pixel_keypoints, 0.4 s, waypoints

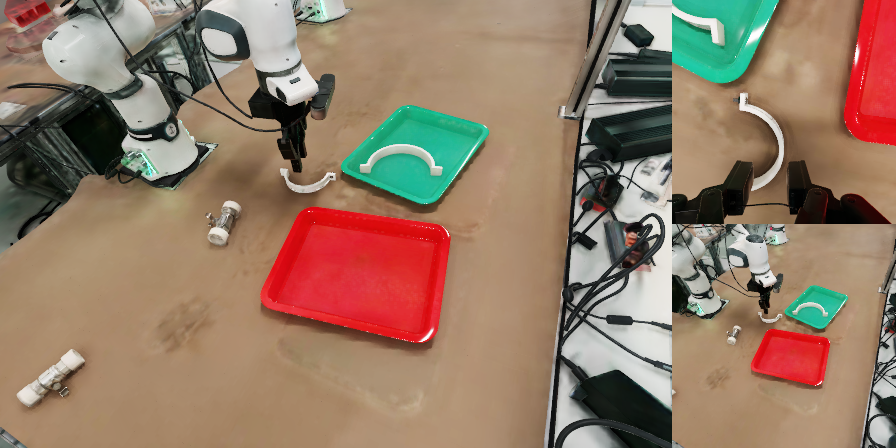R -85 -150 868, 10 64 76, -17 76 -62, 28. Camera 642, -12 -65 -75

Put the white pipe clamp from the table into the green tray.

R448345503462399505455423501
